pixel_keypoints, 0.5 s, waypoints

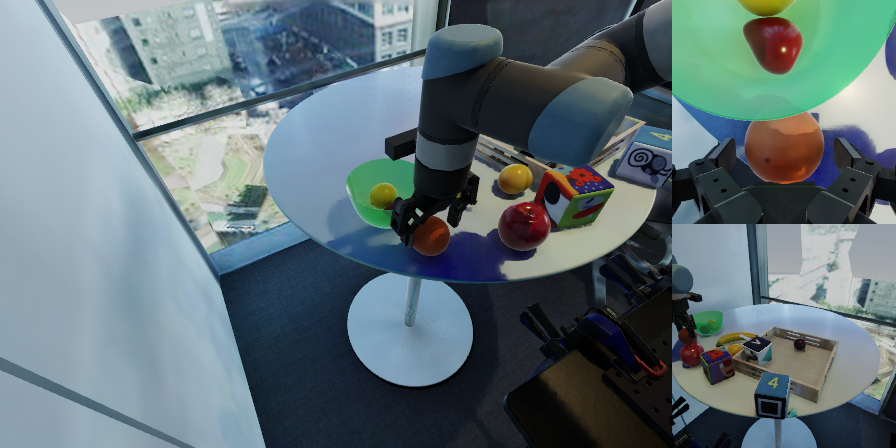R 161 13 546, 10 69 72, 90 -37 23, 85. Camera 463, -9 -69 -72

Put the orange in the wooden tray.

R601441525577532530608511512
